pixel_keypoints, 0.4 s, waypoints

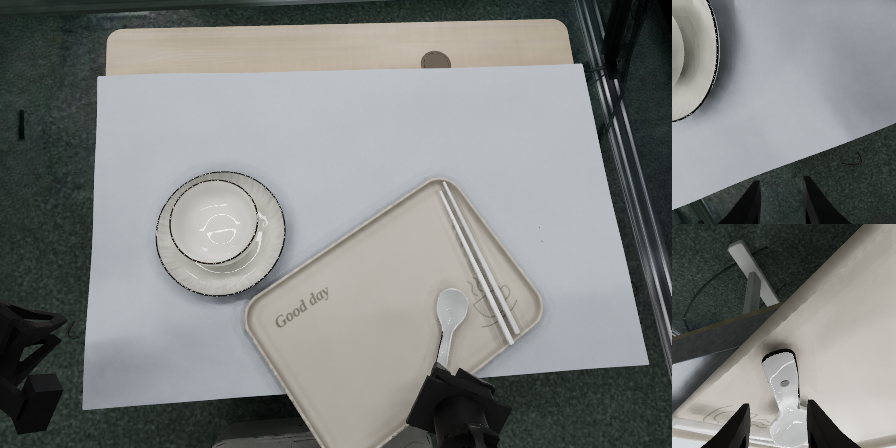R 149 200 613, 10 -23 97, -94 -35 1, 30. L -314 117 505, 27 1 96, -43 90 11, 22. Camera 671, 7 -22 -97

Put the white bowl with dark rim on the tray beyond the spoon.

R617775351619711386576686387 L117702500210686500226630499
